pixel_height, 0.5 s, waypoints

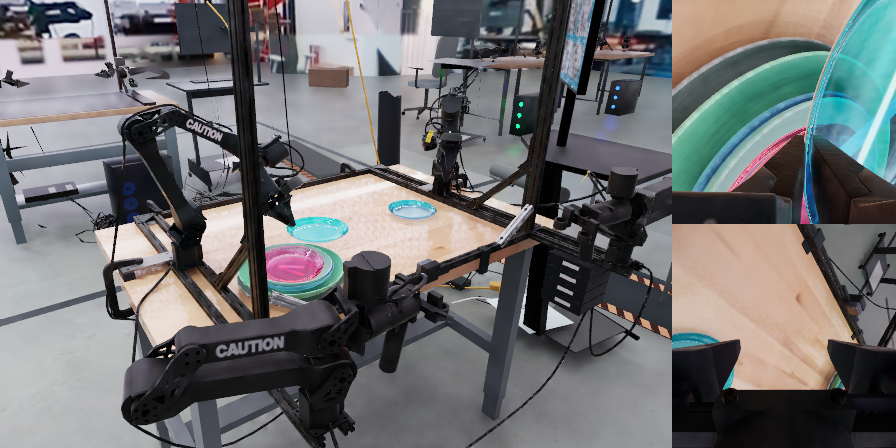R 339 450 1395, -11 74 -66, -12 -67 -74, 80. L -114 507 1144, 59 75 -28, 69 -66 -30, 3. Camera 611, 0 41 91, 100 0 0

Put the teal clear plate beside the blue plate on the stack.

R448173161500500500500 L267237097497530495497
